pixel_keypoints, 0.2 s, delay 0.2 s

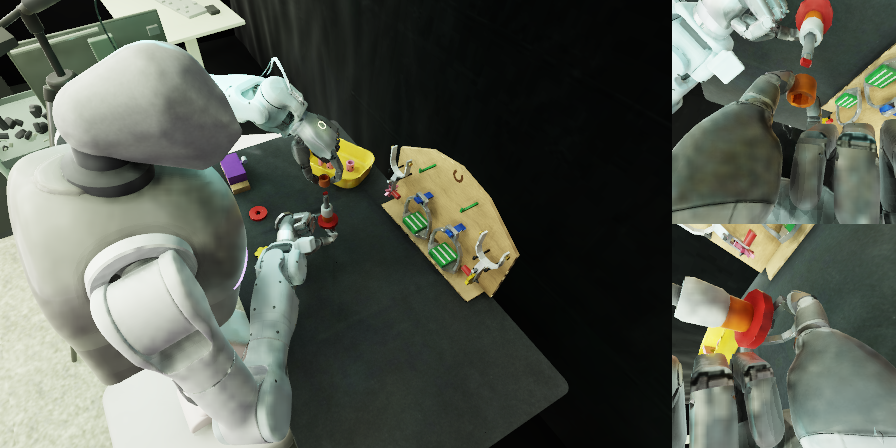R -24 1 1066, 85 -36 38, 51 72 -47, 64, tips -57 -60 202, -56 -139 201, -27 -79 96, -7 -82 91, 12 -87 82. L -30 -108 947, 6 69 72, 100 -9 1, 25, tips -50 78 194, -50 114 195, -26 79 97, -7 82 92, 11 86 82. Camera 926, 0 -63 -78

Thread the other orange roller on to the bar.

R453525500488493491495509510t500501500i500501500 L484377506492438505484438505t500499500i500499500m500500500l500500500
